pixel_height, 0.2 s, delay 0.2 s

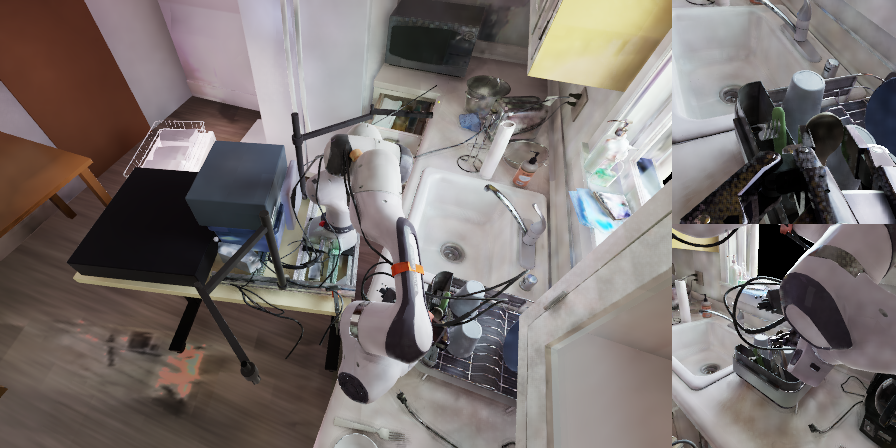R 258 810 336, 67 45 60, 71 -13 -69, 28. Camera 1097, 0 79 62, 100 0 0

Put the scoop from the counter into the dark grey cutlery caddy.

R436328237506503496472
